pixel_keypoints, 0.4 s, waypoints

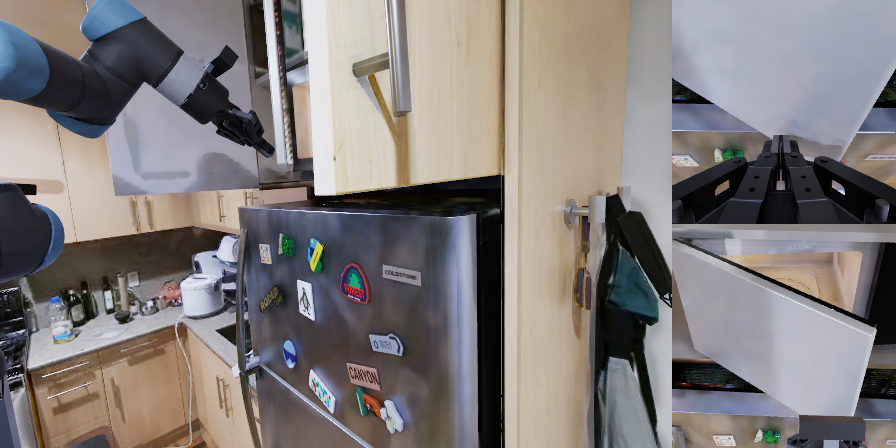R -137 -145 641, 63 49 60, 67 6 -74, 1. Camera -3, -6 -99 -13

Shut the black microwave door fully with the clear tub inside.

R395327497446388500451387508
